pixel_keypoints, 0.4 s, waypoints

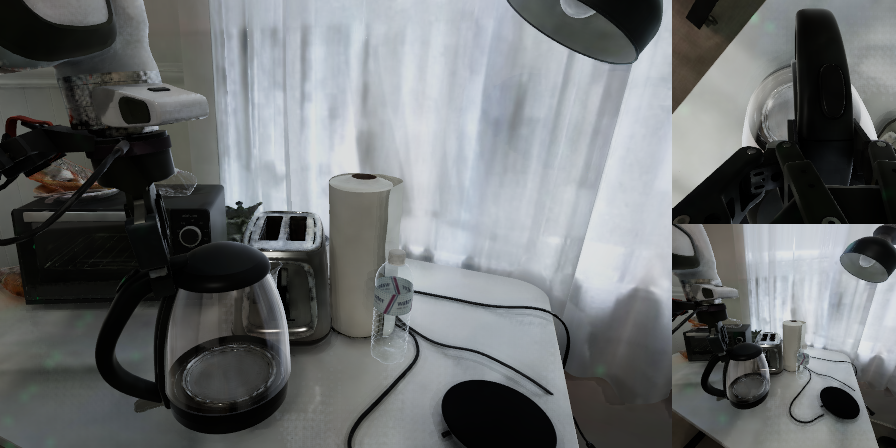R -197 62 451, 8 94 33, -36 -28 89, 38. Camera 440, 4 -94 -33

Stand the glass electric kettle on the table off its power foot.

R220406541253564565263542532
